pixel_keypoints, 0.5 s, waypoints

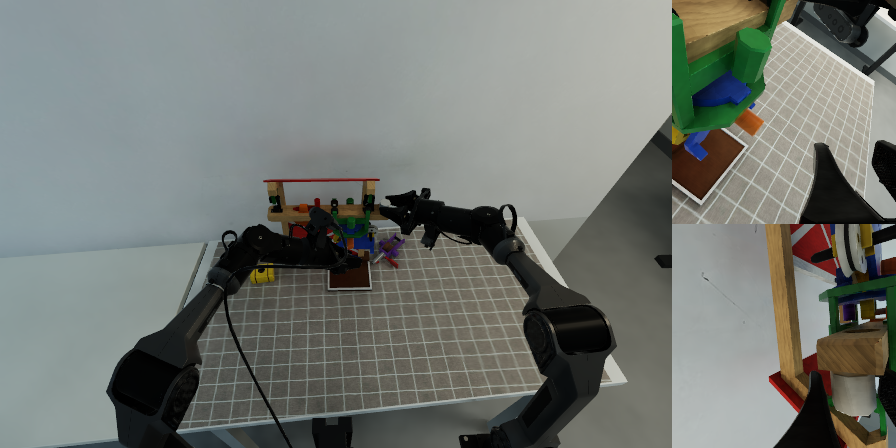R 123 -42 816, -85 -17 51, -48 65 -58, 35. L 34 76 765, 80 18 57, 51 31 -80, 34. Camera 889, 0 -67 -75

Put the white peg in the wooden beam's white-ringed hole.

R611486479564465477556484482 L470540500521557503510545496
